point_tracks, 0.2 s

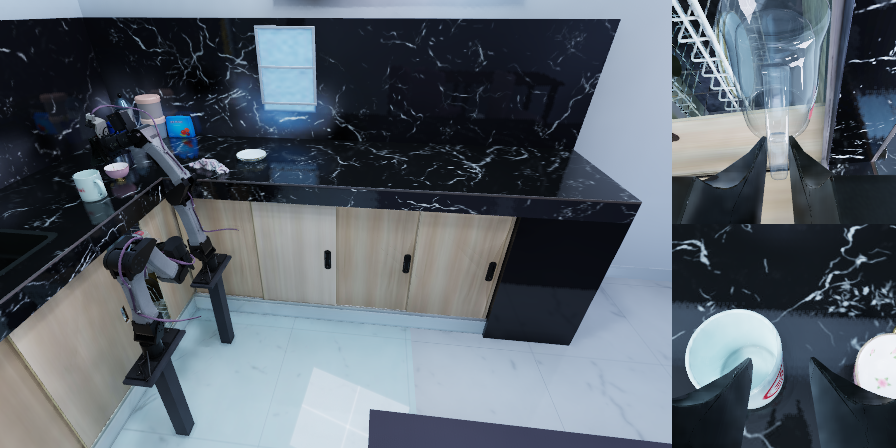R -932 -248 1379, -95 26 16, 0 -51 86, 42. L -730 95 1396, -97 -15 21, 5 -91 -41, 16. Camera 649, 0 -85 -52
0: (122.8, 151.3, 1.361)
1: (91.5, 163.1, 1.353)
2: (100.9, 157.5, 1.406)
10: (177.1, 253.1, 1.371)
11: (149.7, 244.0, 1.389)
12: (151.2, 252.0, 1.403)

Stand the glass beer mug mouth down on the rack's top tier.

0: (122.3, 152.0, 1.365)
1: (91.9, 164.3, 1.361)
2: (101.3, 158.5, 1.414)
10: (177.1, 252.3, 1.373)
11: (149.6, 245.4, 1.392)
12: (150.5, 249.8, 1.400)
